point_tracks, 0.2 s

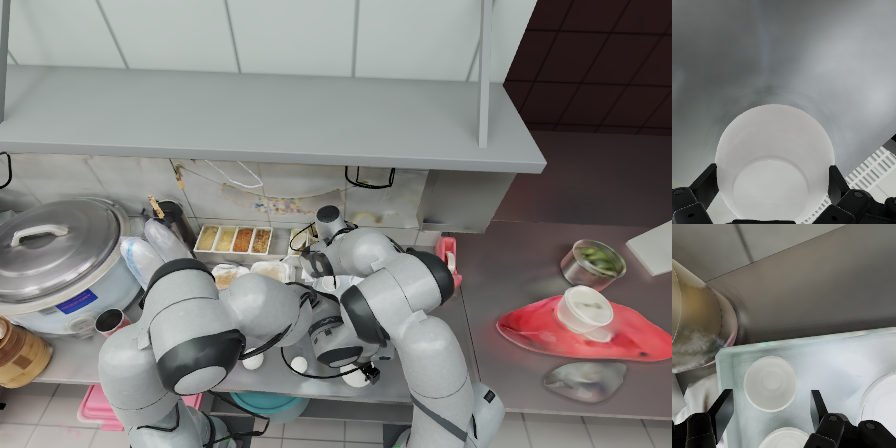R -1 142 1287, 7 49 87, 91 33 -26, 67. L 67 450 1053, -2 65 76, 65 58 -48, 88. Camera 1144, 2 -65 -76
0: (333.4, 247.4, 1.183)
1: (325.7, 256.9, 1.298)
2: (346.1, 265.1, 1.276)
10: (360.3, 353.5, 0.962)
11: (369.6, 381.3, 1.027)
12: (345.9, 354.1, 1.079)

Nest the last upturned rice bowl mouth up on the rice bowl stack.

0: (333.3, 247.4, 1.183)
1: (325.7, 257.0, 1.298)
2: (346.1, 265.1, 1.276)
10: (359.8, 353.2, 0.961)
11: (364.6, 375.9, 1.036)
12: (349.7, 358.6, 1.069)
